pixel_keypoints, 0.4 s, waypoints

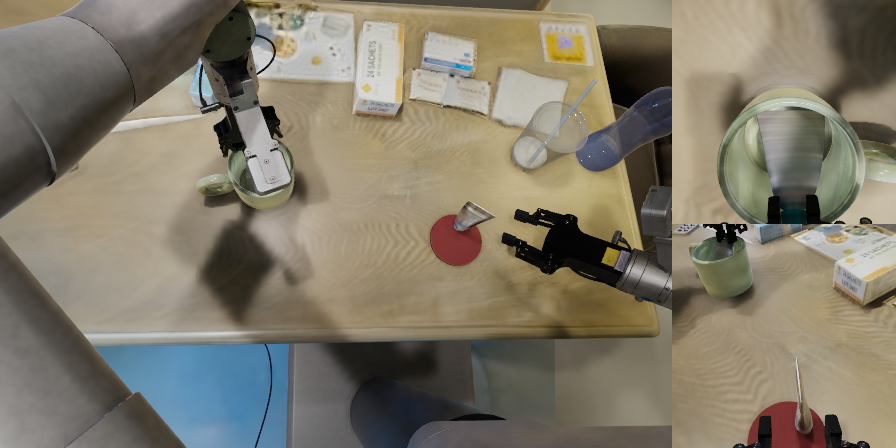R 264 8 631, -80 -36 48, 55 -75 37, 37. L -126 -117 665, -2 37 93, -92 36 -16, 18. Camera 707, 8 -27 -96

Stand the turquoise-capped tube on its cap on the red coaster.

R775551510676525482691477492 L388228320407336355421327349
